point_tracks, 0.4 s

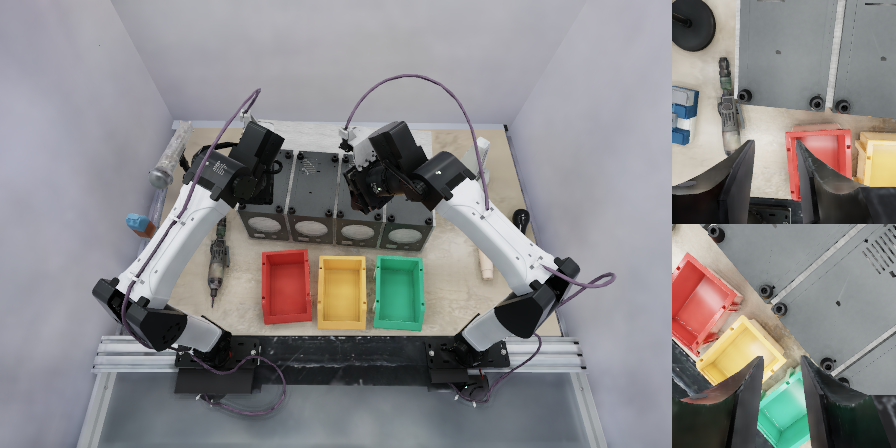R 51 -55 802, -53 -1 85, 69 -58 43, 31. L -178 -68 806, -11 -17 98, 99 6 12, 31. Camera 970, 1 -47 -88
0: (395.7, 196.3, 0.701)
1: (351.2, 205.6, 0.791)
2: (366.6, 192.7, 0.813)
10: (248.9, 198.9, 0.688)
11: (267.2, 193.9, 0.809)
12: (243.7, 192.2, 0.802)

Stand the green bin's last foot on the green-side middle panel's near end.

0: (397.4, 195.9, 0.696)
1: (352.4, 204.9, 0.787)
2: (368.2, 191.8, 0.809)
10: (248.9, 198.9, 0.688)
11: (267.3, 194.0, 0.809)
12: (243.7, 192.3, 0.802)
